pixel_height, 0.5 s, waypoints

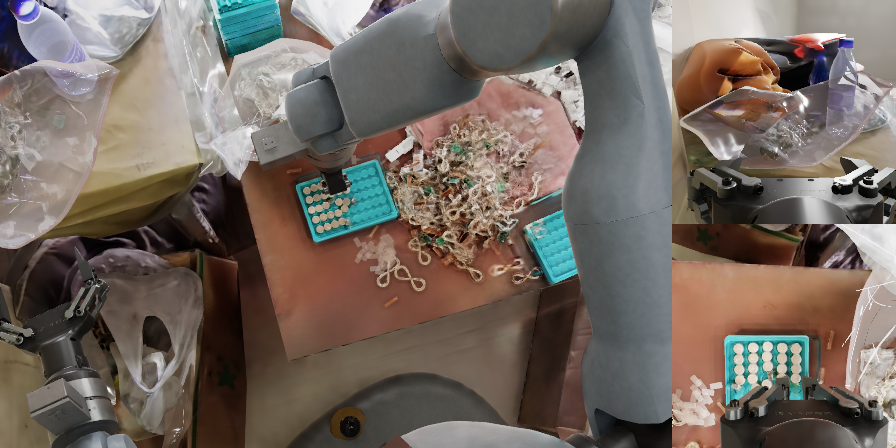R -11 1090 330, 0 100 0, -32 0 95, 14. L -384 964 185, -42 28 86, 90 1 43, 103. Camera 1117, 0 97 24, 100 0 0

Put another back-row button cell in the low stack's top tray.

R327183029500500500486
